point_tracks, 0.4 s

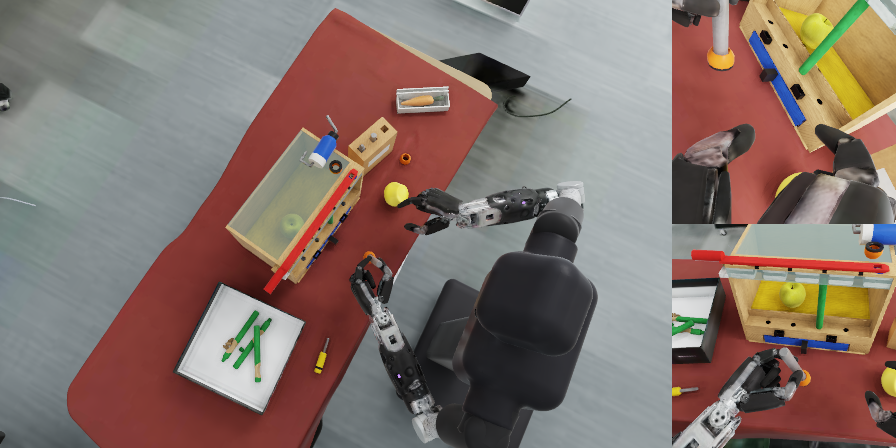R 179 -21 1326, -89 17 43, -33 -89 -33, 49, tips 19 4 142, 22 76 147, 4 36 87, -12 31 84, -31 30 83. L 97 89 1289, 20 -98 -4, -97 -20 -13, 14, tips 14 25 139, 12 63 144, 15 37 84, 30 31 80, 47 27 75. Camera 1409, 0 -23 -97
0: (450.5, 207.5, 1.274)
1: (408.7, 227.6, 1.337)
2: (401.3, 204.0, 1.315)
3: (0.019, 0.004, 0.142)
4: (0.022, 0.076, 0.147)
5: (0.004, 0.036, 0.087)
6: (-0.012, 0.031, 0.084)
7: (-0.031, 0.030, 0.083)
10: (364.8, 305.6, 1.293)
11: (367.9, 258.0, 1.286)
12: (381.0, 260.6, 1.291)
13: (0.014, 0.025, 0.139)
14: (0.012, 0.063, 0.144)
15: (0.015, 0.037, 0.084)
16: (0.030, 0.031, 0.080)
17: (0.047, 0.027, 0.075)

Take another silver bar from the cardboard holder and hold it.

0: (444.4, 155.4, 1.254)
1: (408.3, 185.9, 1.323)
2: (395.5, 159.8, 1.308)
10: (345.0, 299.4, 1.269)
11: (344.2, 252.5, 1.307)
12: (352.0, 252.7, 1.304)
13: (0.014, 0.024, 0.139)
